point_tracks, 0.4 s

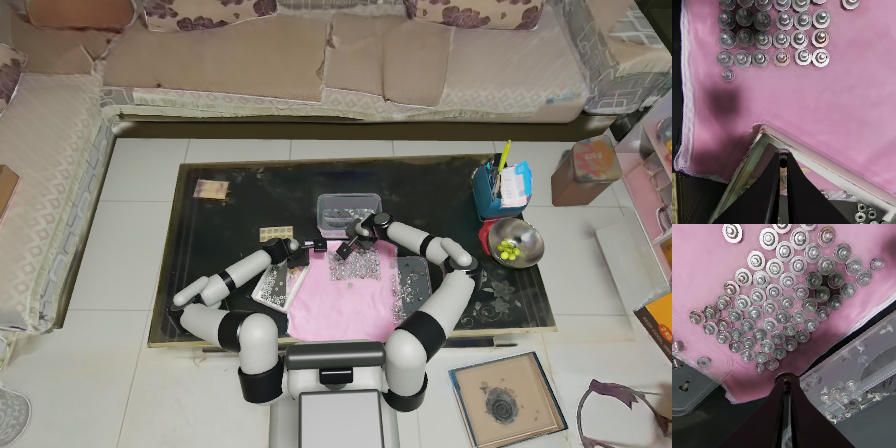R 84 70 1369, -3 45 89, -73 -62 28, 4. L -102 130 1369, 33 43 84, 11 87 -48, 5. Camera 1345, 1 -49 -87
0: (363.6, 229.0, 1.262)
1: (363.0, 246.3, 1.366)
2: (357.7, 241.8, 1.373)
10: (291.8, 248.6, 1.268)
11: (306.8, 264.8, 1.363)
12: (306.3, 258.3, 1.375)

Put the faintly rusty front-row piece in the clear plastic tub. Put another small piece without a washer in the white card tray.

0: (362.7, 210.9, 1.282)
1: (361.4, 228.7, 1.387)
2: (357.9, 224.4, 1.393)
10: (280.7, 256.4, 1.256)
11: (296.5, 271.5, 1.352)
12: (296.1, 266.1, 1.362)
